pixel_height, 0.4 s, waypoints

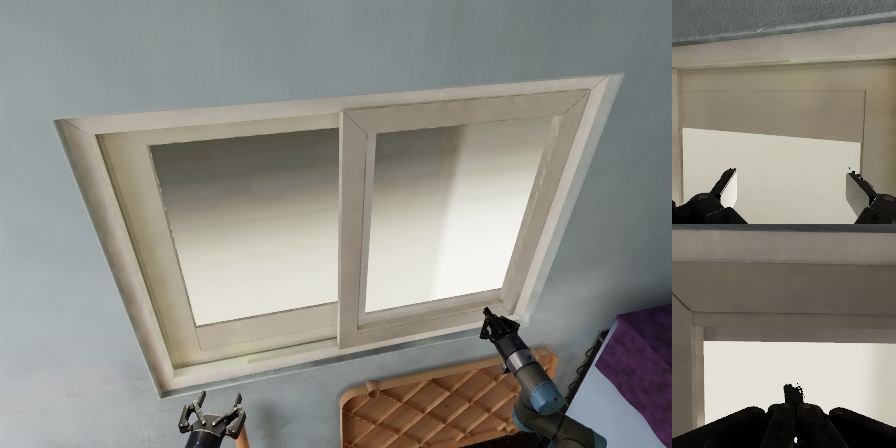R 464 1007 942, -24 -1 97, -97 0 -24, 1. L -284 993 655, 11 1 99, -99 0 11, 87. Camera 1750, 0 58 81, 100 0 0

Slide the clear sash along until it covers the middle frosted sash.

R522307709497500498499 L222394758500500500501
